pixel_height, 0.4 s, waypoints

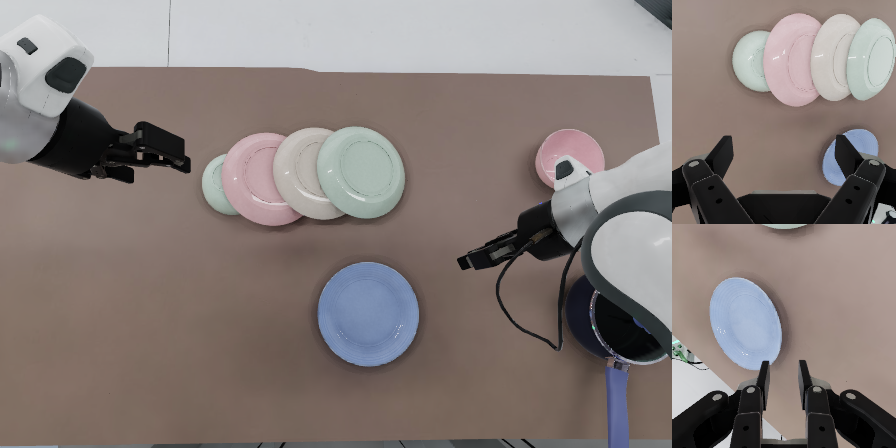R 237 593 42, -45 86 -22, 79 50 35, 29. L -227 476 151, 28 96 1, 96 -28 7, 88. Camera 755, 2 99 17, 100 -2 0

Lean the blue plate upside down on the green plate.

R440269109496490511499 L142172292500501502500
